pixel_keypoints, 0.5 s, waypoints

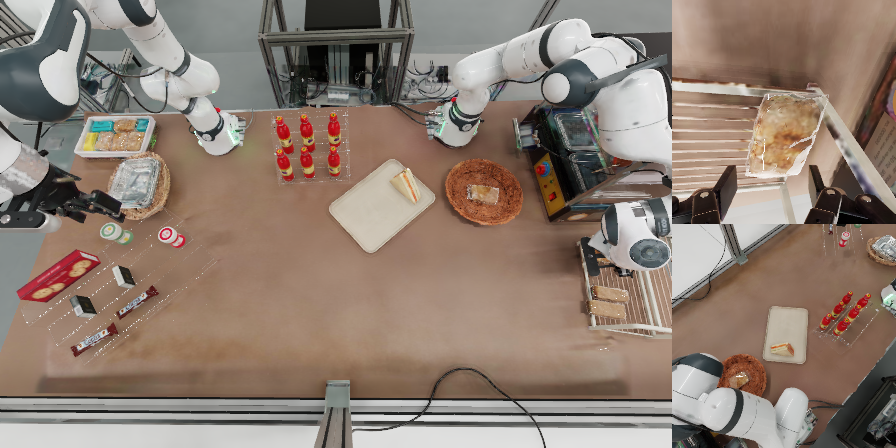R 929 102 965, 54 9 84, -9 -98 17, 62. Camera 1067, -3 -37 -93

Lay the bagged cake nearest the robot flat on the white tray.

R777549541777565529768527531
